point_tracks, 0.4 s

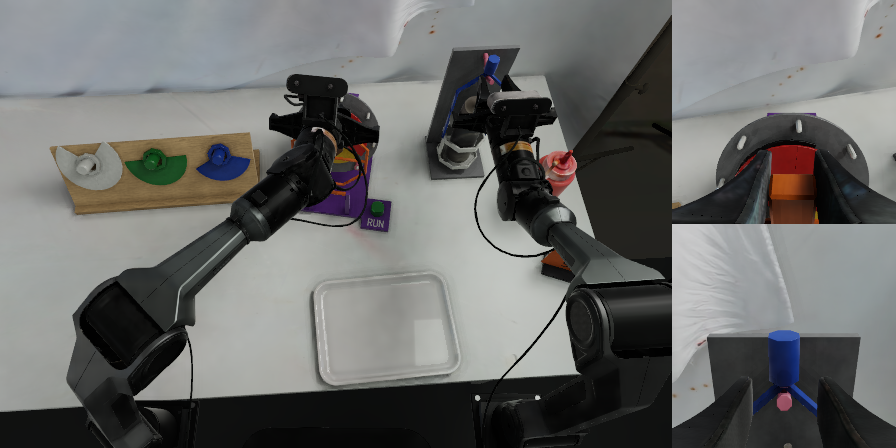R 264 -233 761, -4 -90 44, 100 -4 1, 34. L -9 -185 740, 13 -56 82, 99 13 -7, 22. Camera 871, -1 -42 -91
0: (509.5, 143.2, 0.707)
1: (478.1, 85.1, 0.760)
2: (510.4, 83.9, 0.761)
10: (318.7, 141.1, 0.642)
11: (343.5, 112.0, 0.739)
12: (318.1, 109.0, 0.741)

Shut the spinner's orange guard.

0: (509.3, 143.2, 0.707)
1: (478.2, 85.1, 0.760)
2: (510.1, 83.9, 0.761)
10: (322.0, 125.1, 0.664)
11: (342.6, 104.2, 0.766)
12: (324.2, 102.2, 0.769)
